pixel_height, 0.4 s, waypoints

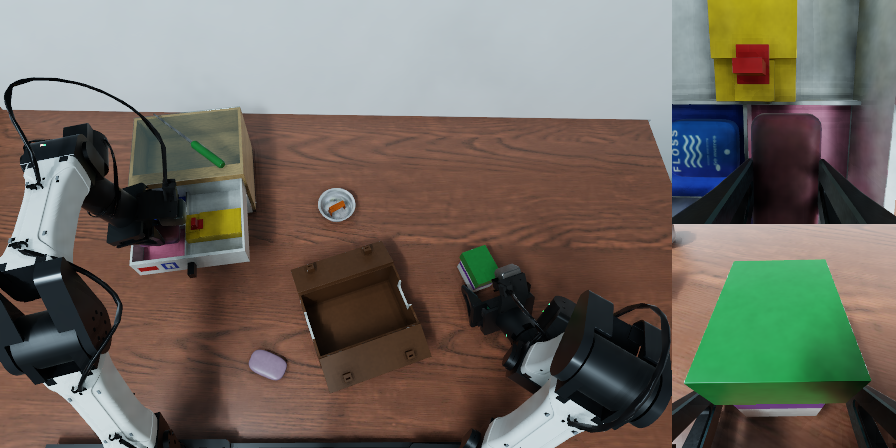R 290 861 303, -30 44 85, 94 0 33, 78. L -334 739 363, 28 96 4, 13 0 -99, 38. Camera 879, -1 89 46, 100 1 0

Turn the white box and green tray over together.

R483285018 L160236133500500496462
